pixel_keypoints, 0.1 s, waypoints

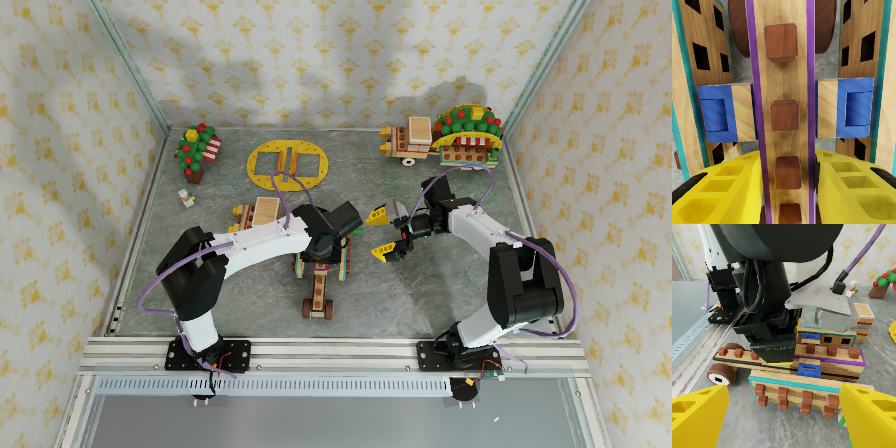R 90 30 886, -96 22 16, -12 -86 50, 74. L -37 79 950, 0 26 96, 100 6 -1, 31. Camera 954, 1 -49 -87

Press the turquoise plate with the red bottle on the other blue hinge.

R587502501540543502534496499 L484531500497547500474545500
